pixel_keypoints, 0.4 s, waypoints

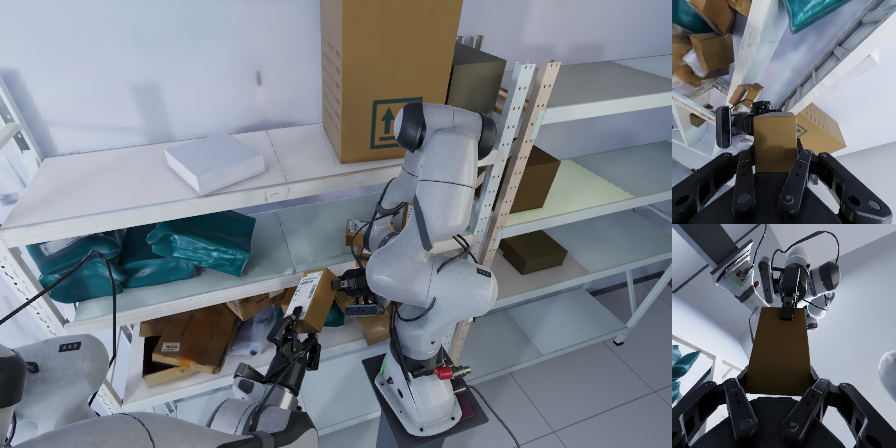R -41 155 915, -70 -3 -71, 70 -20 -68, 85. L -68 215 855, 26 -69 67, -60 -66 -45, 58. Camera 907, 0 -80 -61

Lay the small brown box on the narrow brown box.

R516589498476597483493593513 L453714499466633510476647489
